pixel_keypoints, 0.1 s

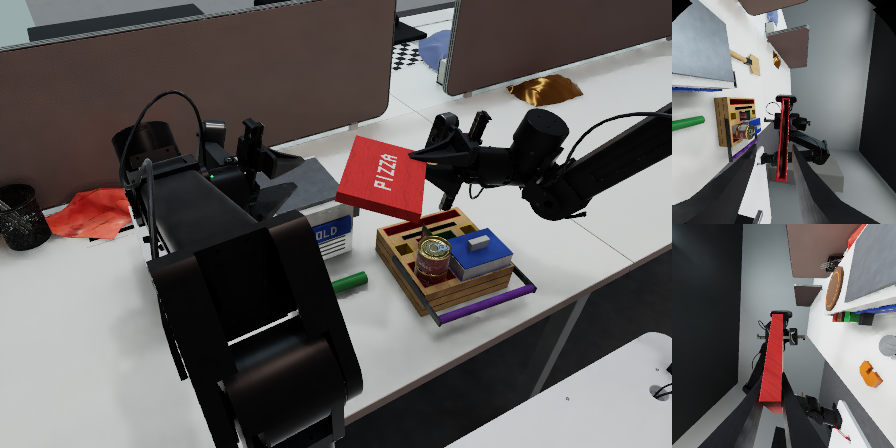R 115 -89 697, -97 -2 -24, -18 75 64, 16. L -55 -65 631, 73 -27 63, 25 -75 -61, 38. Camera 631, 0 -76 -65

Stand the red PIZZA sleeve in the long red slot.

R652415499581401506577418491 L402458514485397503478446501
